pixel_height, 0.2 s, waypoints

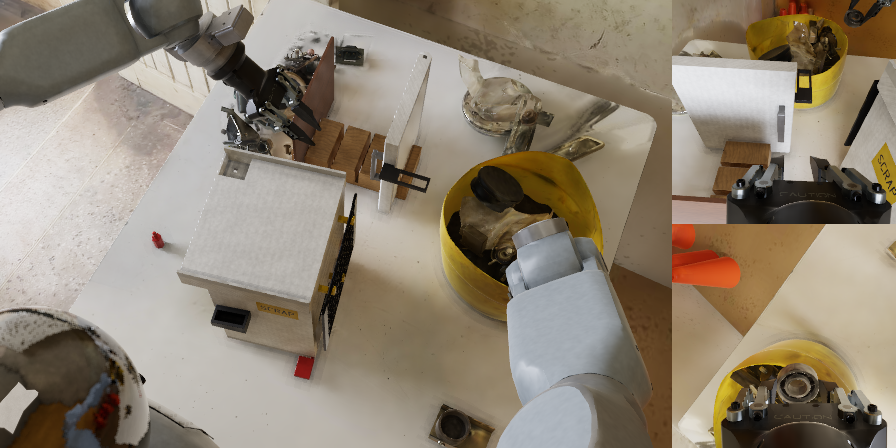R 293 971 385, 20 93 31, -93 28 -24, 47. L -37 954 648, 67 71 -22, -30 -1 -95, 30. Camera 1156, 0 89 46, 100 0 0

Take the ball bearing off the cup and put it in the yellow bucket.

R552271189500498494455 L291132211501500503501
